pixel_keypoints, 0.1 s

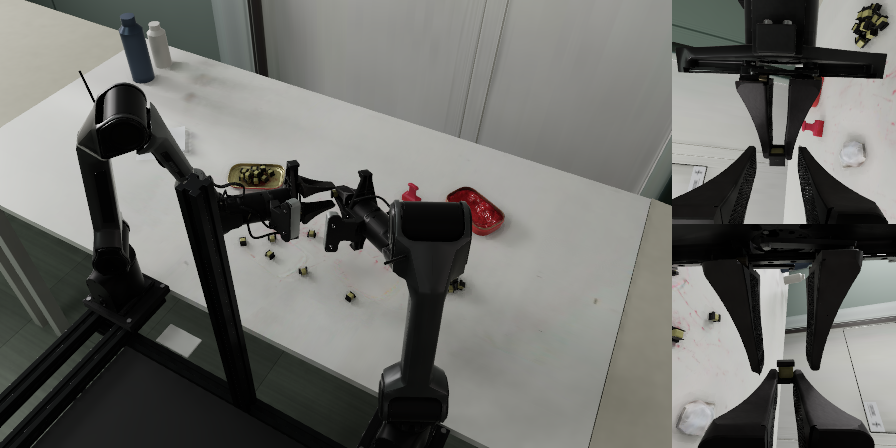R 12 -58 1123, -48 -49 73, 9 -85 -52, 12. L -18 -55 1116, 92 -17 35, -5 84 54, 34. Camera 925, 0 -69 -72

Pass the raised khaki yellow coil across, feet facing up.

R538501500505465499507447501 L432473500490473499491442502
